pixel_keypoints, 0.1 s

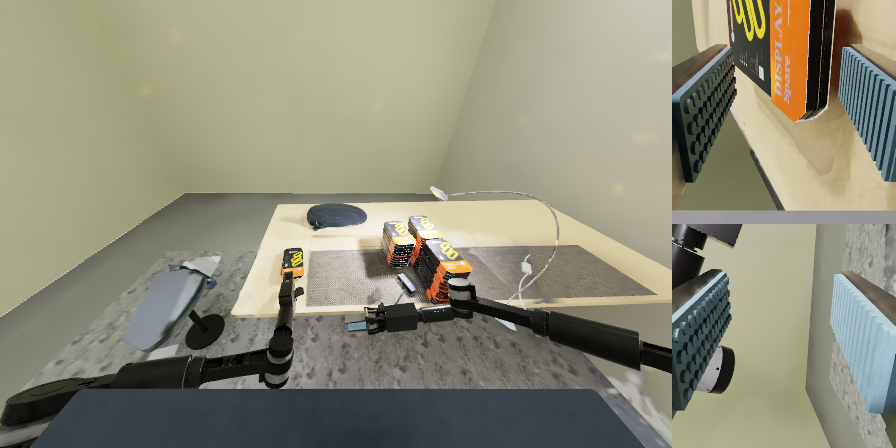R 47 323 609, -98 16 10, 19 80 57, 43. L -189 231 790, -16 -18 97, 8 98 19, 44. Base. Camera 705, 0 -81 -58

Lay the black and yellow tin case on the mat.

R552642500513640495516656504 L453609500456593498454576501 B500500500
